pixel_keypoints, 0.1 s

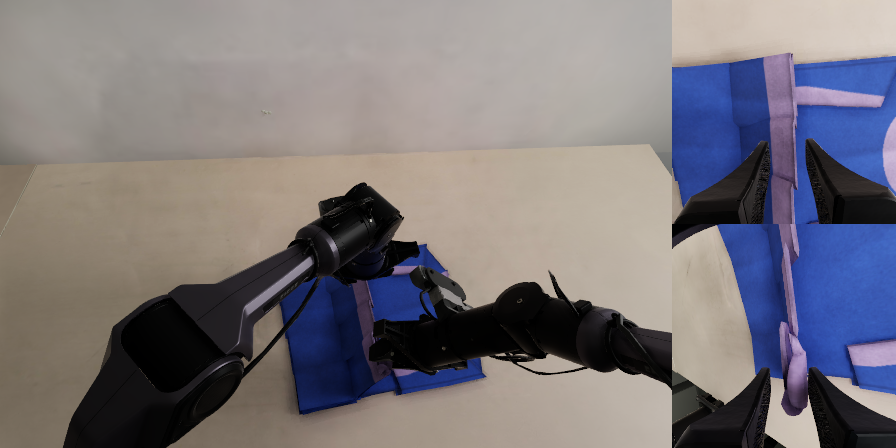R 73 189 635, -63 39 68, 77 42 48, 29. L 43 80 718, 2 39 92, 98 -18 6, 29. Camera 704, 0 -60 -80

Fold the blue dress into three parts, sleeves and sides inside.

R630664502548686498574701501 L541534496554564497522575499
